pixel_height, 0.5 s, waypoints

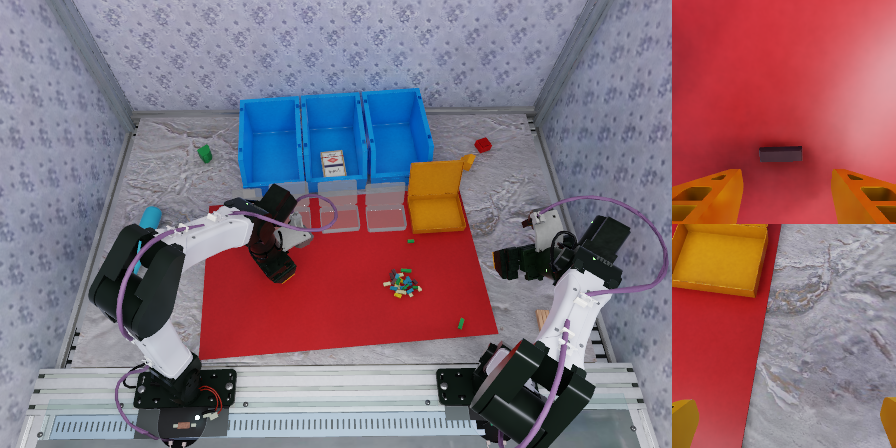R 377 814 411, -16 75 64, 97 1 23, 94. L -140 921 431, 11 99 8, 62 0 -79, 47. Camera 950, -1 86 50, 100 1 0

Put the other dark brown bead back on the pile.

R523251135500500500499 L279267010500498500501
